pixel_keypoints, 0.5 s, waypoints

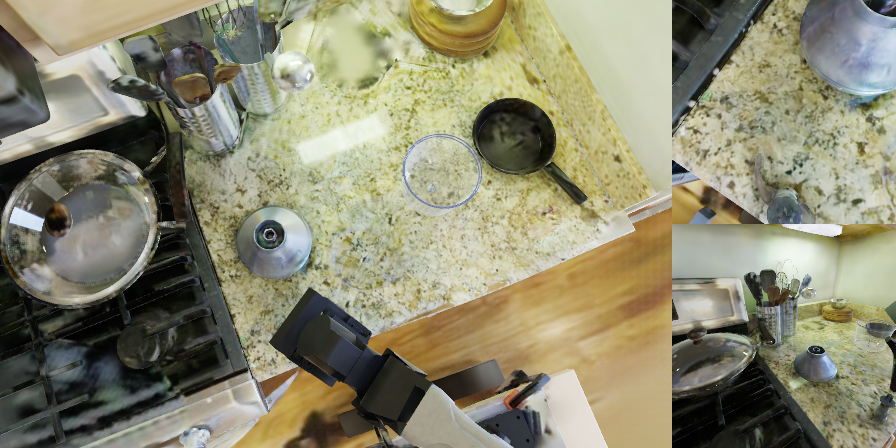R -10 195 806, -45 -12 89, 58 -79 19, 52. Camera 903, 0 -23 -97

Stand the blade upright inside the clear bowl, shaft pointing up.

R520708528473697525500641525
